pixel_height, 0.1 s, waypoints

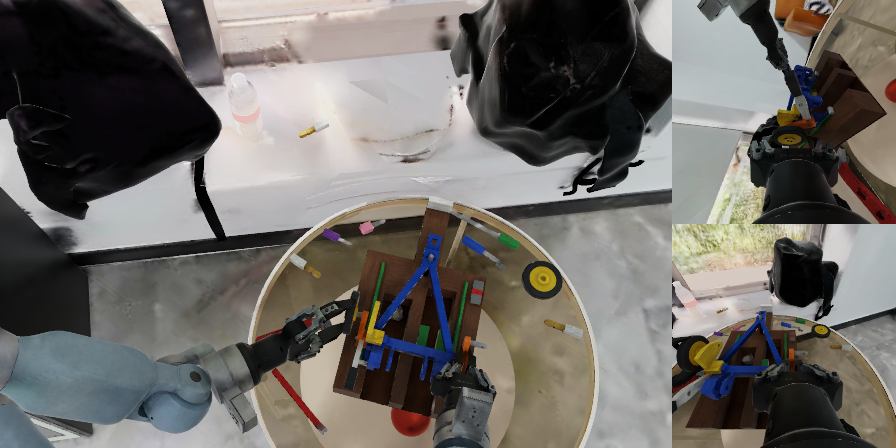R 205 1069 247, 20 66 73, 97 0 -26, 9. L 22 1056 304, 86 17 48, -6 97 -23, 72. Camera 1232, 0 92 40, 100 0 0

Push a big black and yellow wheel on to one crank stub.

R464351163500499500491 L353315174508501498495
